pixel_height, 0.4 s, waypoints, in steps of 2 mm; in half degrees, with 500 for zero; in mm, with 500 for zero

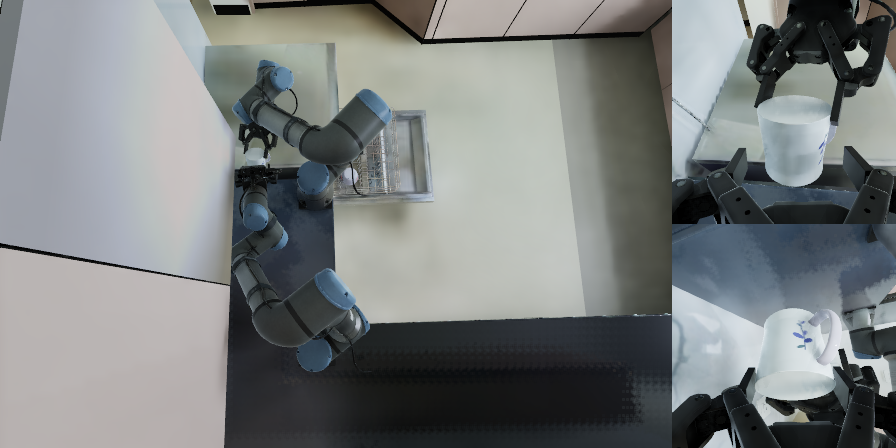R -292 1349 523, -20 40 -90, 96 -12 -26, 72. L -289 1361 483, -15 62 77, 99 9 12, 87. Camera 2418, 0 98 20, 100 0 0

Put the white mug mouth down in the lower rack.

R255155534500500500460 L256171536500500500501
